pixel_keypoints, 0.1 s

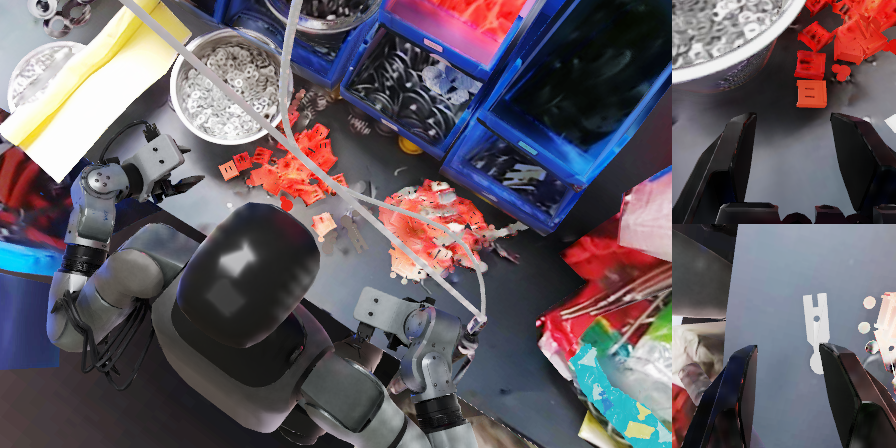R 89 144 1260, -26 1 97, 40 -91 12, 33. L -223 -90 1290, 68 -24 69, 45 88 -14, 43. Camera 1324, 0 -15 -99

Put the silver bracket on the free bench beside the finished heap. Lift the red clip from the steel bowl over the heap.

R587637508554655507565610508 L297442505370444506354395505
